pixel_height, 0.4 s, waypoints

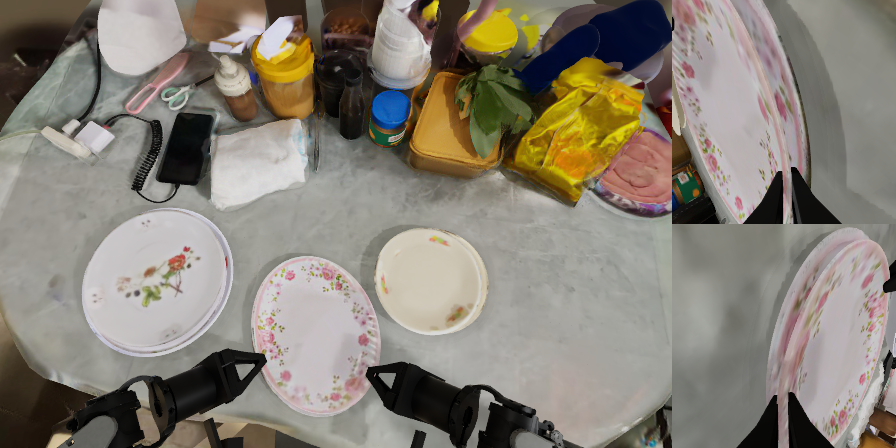R 56 608 -40, -69 67 28, -62 -74 26, 6. L -129 609 -23, 66 68 32, -62 73 -28, 5. Camera 640, -1 94 33, 100 1 0

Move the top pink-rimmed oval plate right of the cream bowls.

R373375047500500500494 L257363047500500499495
